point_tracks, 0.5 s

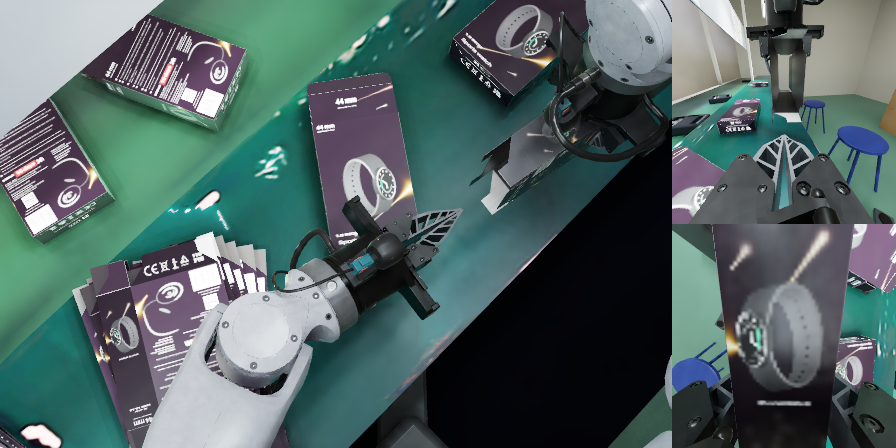R 251 -103 890, 0 25 97, -58 -79 21, 41. L 124 -7 921, 79 -50 34, 58 79 -20, 0. Camera 983, 0 -25 -97
0: (617.1, 74.2, 0.774)
1: (599.9, 146.2, 0.883)
2: (561.9, 100.5, 0.896)
10: (364.1, 276.5, 0.879)
11: (458.5, 224.7, 0.919)
12: (446.9, 209.9, 0.923)

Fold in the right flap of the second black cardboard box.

0: (617.2, 74.2, 0.773)
1: (587.0, 130.6, 0.888)
2: (574.6, 115.7, 0.892)
10: (392.4, 262.5, 0.861)
11: (488.0, 210.9, 0.900)
12: (476.2, 195.8, 0.904)
